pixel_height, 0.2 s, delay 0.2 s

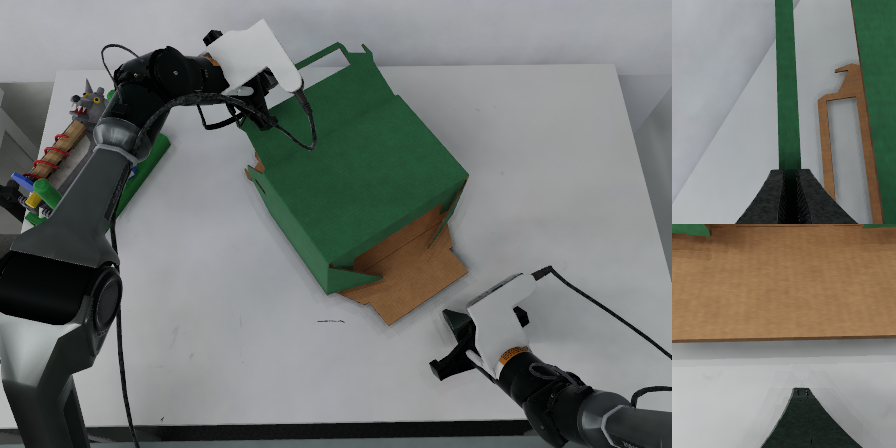R 150 825 231, -41 64 65, 85 1 53, 0. L -104 680 534, 44 71 55, 53 29 -80, 9. Camera 850, -1 91 42, 100 1 0

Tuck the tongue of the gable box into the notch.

R445312027504498501500 L268081170500500500491
